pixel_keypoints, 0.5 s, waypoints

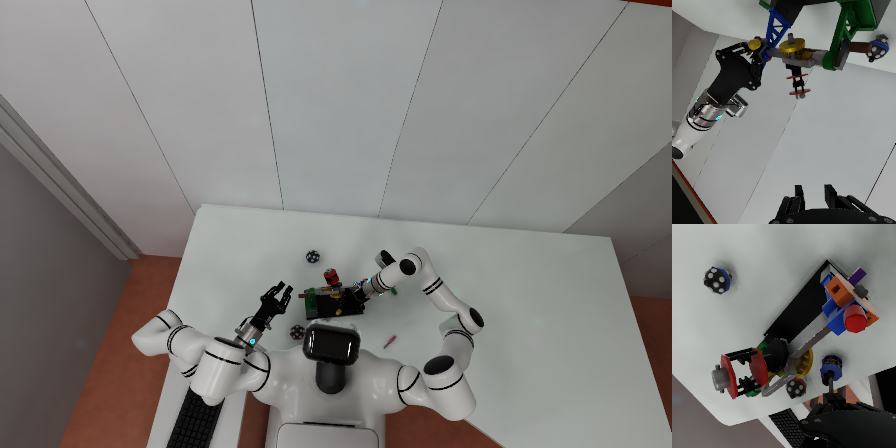R 22 269 1296, -57 51 64, 66 75 -1, 4. L -149 187 1168, 56 -76 33, -74 -28 61, 27. Camera 1423, 3 -51 -86

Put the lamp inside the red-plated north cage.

R513578474481597457482604454 L424648500443590502455601498
